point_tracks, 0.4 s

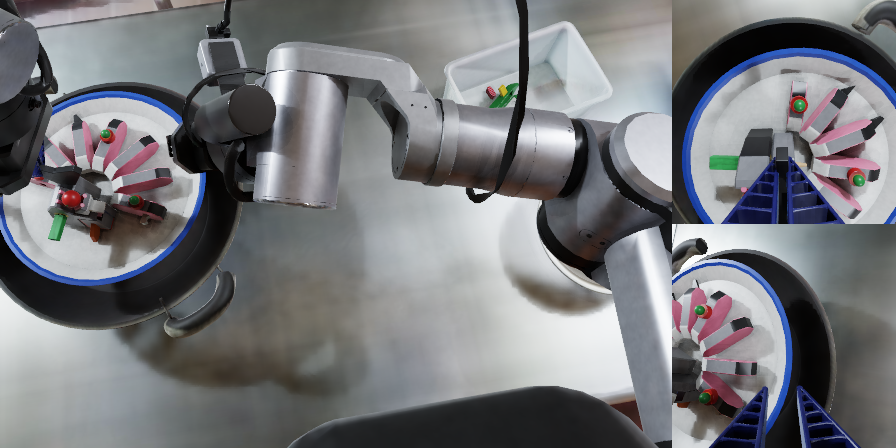R -155 -91 689, -48 -12 87, 87 -19 45, 24. L -355 -66 668, -27 26 93, 12 -94 31, 8. Camera 838, 0 -31 -95
0: (241.7, 150.1, 0.584)
1: (191.4, 152.0, 0.679)
2: (226.1, 147.5, 0.699)
10: (9.5, 124.6, 0.557)
11: (39.7, 157.3, 0.672)
12: (33.0, 178.9, 0.664)

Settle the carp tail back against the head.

0: (241.6, 150.2, 0.584)
1: (191.1, 151.9, 0.679)
2: (226.3, 147.4, 0.699)
10: (9.1, 124.8, 0.557)
11: (40.8, 153.1, 0.674)
12: (31.3, 183.5, 0.662)
